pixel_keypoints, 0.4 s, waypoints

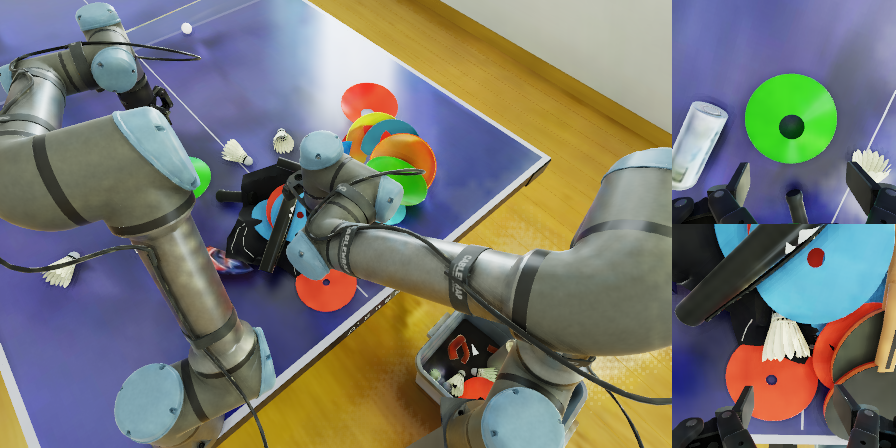R -26 46 940, 0 55 83, 74 -56 37, 76. L -469 -232 1041, 0 56 83, 49 -72 49, 88. Camera 922, 0 -55 -83

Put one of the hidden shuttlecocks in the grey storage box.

R485486502471549499502511503 L303312500336349500307387500
